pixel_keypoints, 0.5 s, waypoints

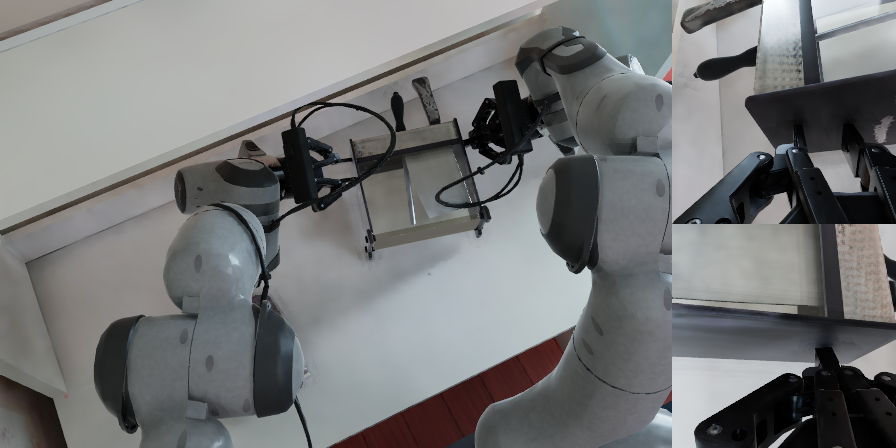R 246 -152 1321, -64 22 73, -20 -97 12, 0. L 20 -100 1314, 79 -14 60, 20 98 -3, 31. Camera 1256, 0 -39 -92

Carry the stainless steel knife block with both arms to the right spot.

R671353497618394494615374494 L468426495525438492518393492
